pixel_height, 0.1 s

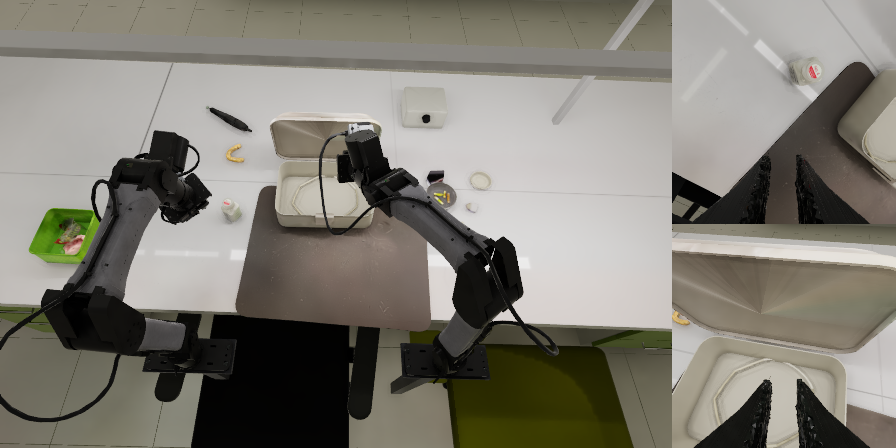R 51 729 581, -21 56 80, 98 8 20, 19. L -304 757 449, 4 95 32, 75 -23 61, 19. Camera 971, 2 88 47, 100 -2 0

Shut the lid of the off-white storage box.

R349146281516487499501 L199207214500500500501
